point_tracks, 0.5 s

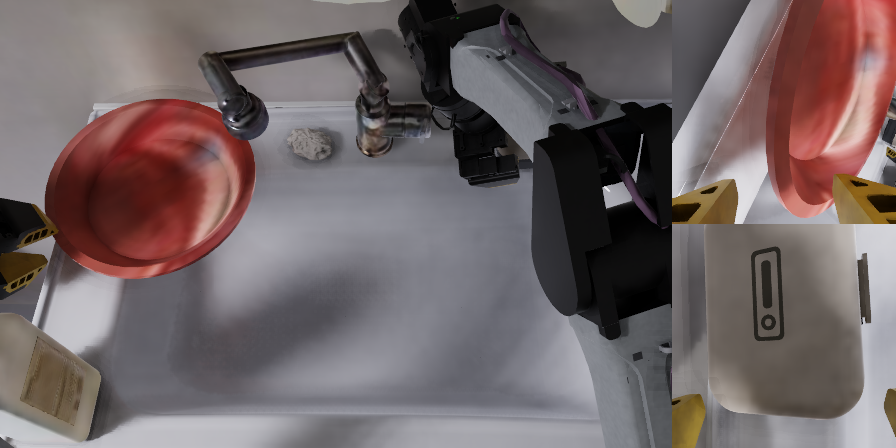R 207 -116 811, 51 15 85, 4 98 -20, 94. L -347 25 760, 62 -9 78, 45 -77 -45, 46. Camera 705, -6 -48 -88
0: (468.8, 101.4, 0.709)
1: (496.5, 88.9, 0.822)
2: (504.8, 175.3, 0.799)
10: (-72.3, 258.2, 0.666)
11: (48.3, 223.5, 0.745)
12: (34.5, 265.7, 0.775)

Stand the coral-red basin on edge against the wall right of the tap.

0: (479.3, 110.5, 0.729)
1: (502.4, 95.2, 0.843)
2: (512.8, 179.7, 0.821)
10: (-38.2, 251.0, 0.695)
11: (73.4, 219.5, 0.774)
12: (61.0, 254.2, 0.802)
